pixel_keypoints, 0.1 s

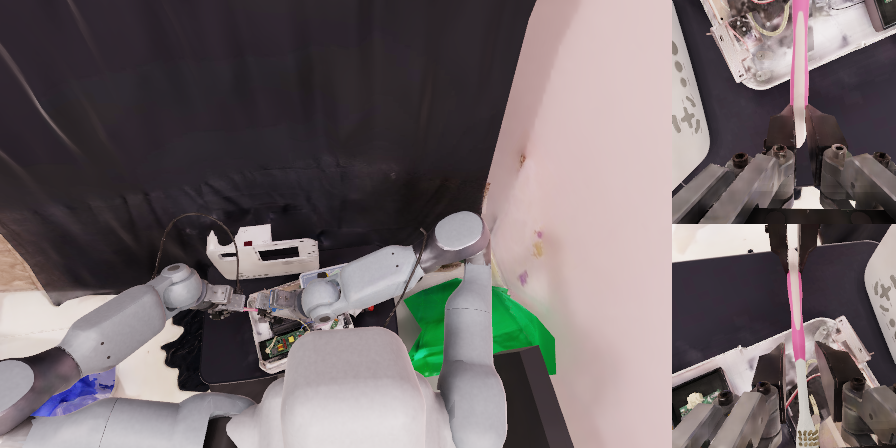R -222 253 1083, -64 24 73, 8 -93 37, 21. L -297 253 1097, 20 37 91, -7 93 -37, 8. Camera 1212, -1 -49 -87

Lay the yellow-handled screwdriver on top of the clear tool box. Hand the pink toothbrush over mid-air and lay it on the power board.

R447623501425633505426622497 L382615500401631502402621499
